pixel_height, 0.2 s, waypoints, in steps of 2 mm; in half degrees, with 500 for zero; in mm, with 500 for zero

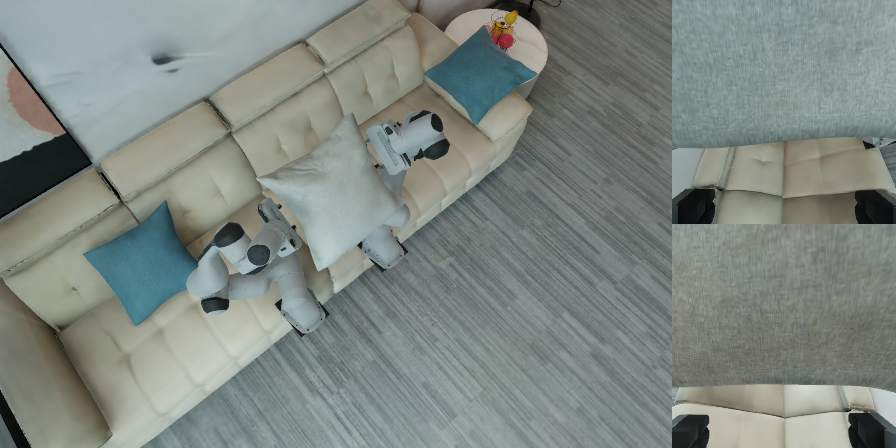R 129 1628 1088, -79 61 -8, -51 -57 64, 78. L -176 1616 824, 21 61 76, 54 58 -61, 78. Camera 2792, 0 90 44, 100 0 0

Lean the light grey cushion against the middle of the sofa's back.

R357154582500503500500 L284205585500500499500
